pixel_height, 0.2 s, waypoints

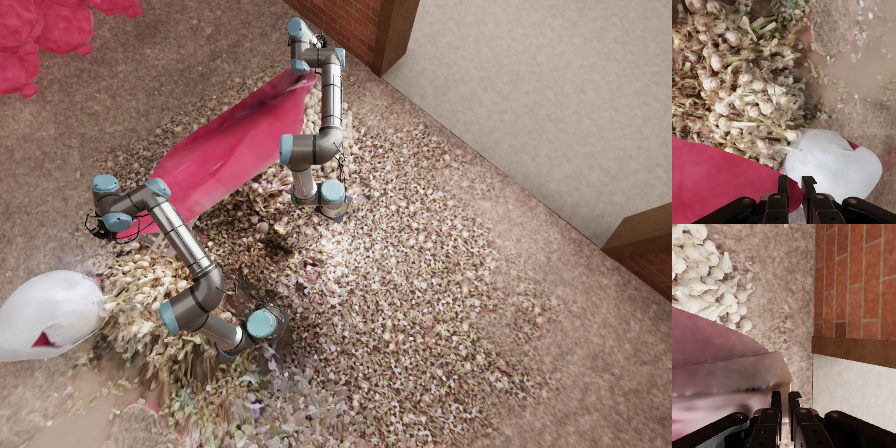R -63 1368 1186, 31 88 35, 60 -47 65, 9. L -885 1316 289, -39 82 -42, -56 -57 -60, 15. Camera 1927, 0 97 25, 100 0 0

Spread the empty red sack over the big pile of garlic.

R324053556499499500492 L116235602500499499485
